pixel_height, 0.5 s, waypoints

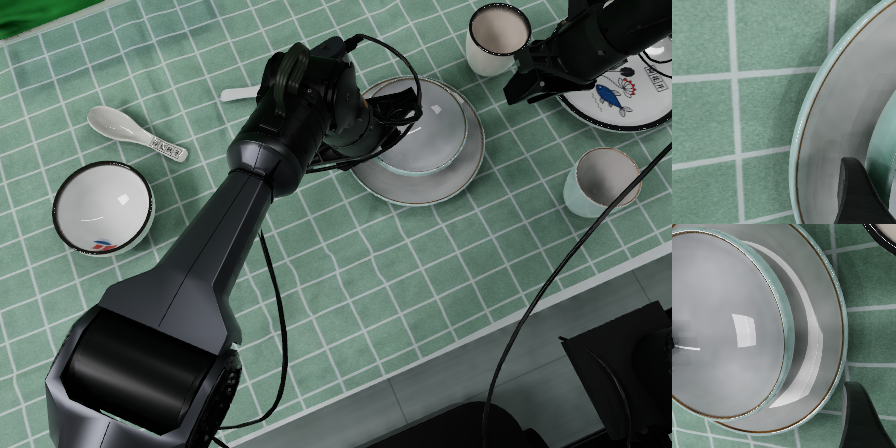R 216 594 348, -42 91 0, 87 40 28, 24. L 43 633 298, 30 93 21, 86 -36 37, 24. Camera 681, 0 95 30, 100 0 0

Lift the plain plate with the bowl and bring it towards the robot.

R503098067500500500499 L340158070508499492499
